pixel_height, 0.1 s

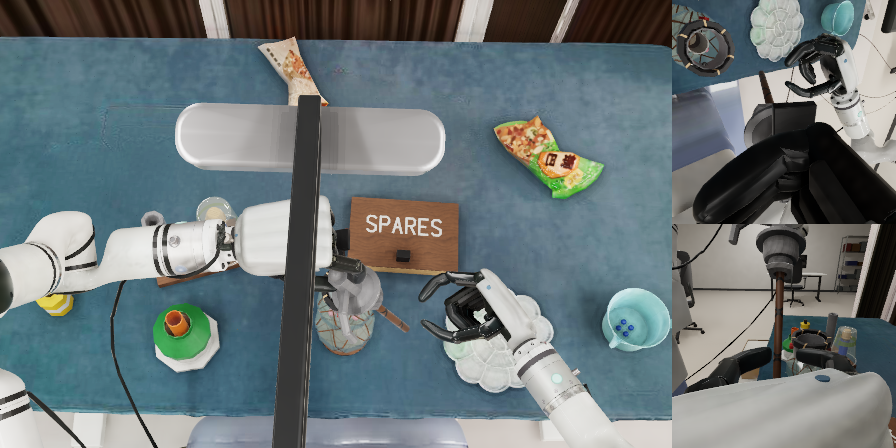R 114 971 318, -100 8 -3, -3 -1 100, 25, tips 2 100 118, -13 123 146, -18 70 92, -34 75 80, -51 77 69. L 10 841 310, 58 77 -26, 80 -60 1, 24, tips -2 98 117, 17 122 145, 20 69 88, 37 74 78, 53 77 69. Camera 1209, 0 91 42, 100 0 0

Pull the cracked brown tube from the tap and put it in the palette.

R417315246499501504497 L345288365498498496484t500500500i500499500
